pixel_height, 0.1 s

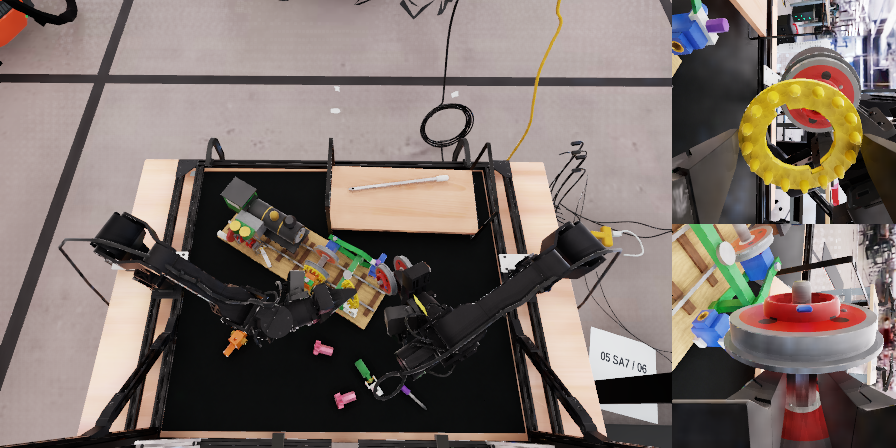R 124 848 254, -46 45 77, -10 -88 46, 16. L 15 850 218, 89 22 39, 25 -97 -2, 64. Camera 1043, -1 91 41, 100 1 0

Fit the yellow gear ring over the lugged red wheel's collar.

R397278194500500500484 L350292197500497496489
